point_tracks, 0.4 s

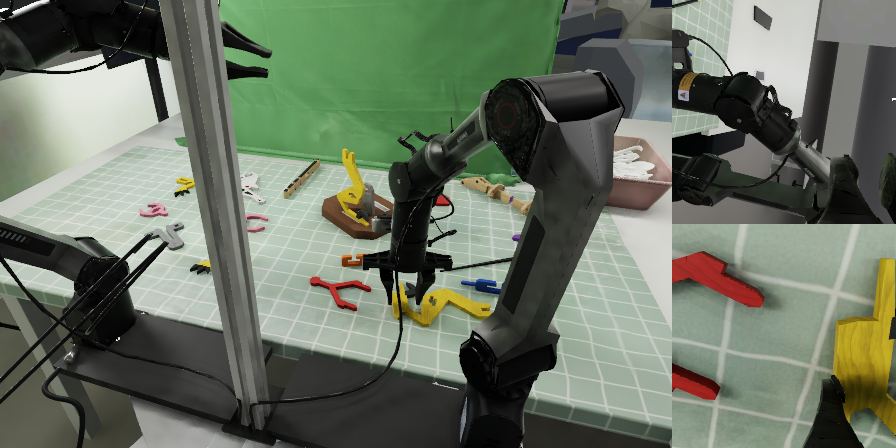R 116 122 742, 0 85 53, 100 0 -1, 42. L -101 -217 576, 96 19 20, 26 -84 -47, 20. Camera 531, 0 -84 -54
0: (409.5, 237.1, 0.679)
1: (385.3, 294.9, 0.743)
2: (421.5, 295.1, 0.742)
10: (166.9, 37.3, 0.551)
11: (263.0, 46.5, 0.567)
12: (257.6, 76.7, 0.585)

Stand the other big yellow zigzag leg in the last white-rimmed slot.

0: (407.6, 245.1, 0.689)
1: (384.0, 301.2, 0.754)
2: (419.6, 301.6, 0.753)
10: (166.9, 37.2, 0.551)
11: (263.1, 46.1, 0.566)
12: (257.6, 77.1, 0.585)
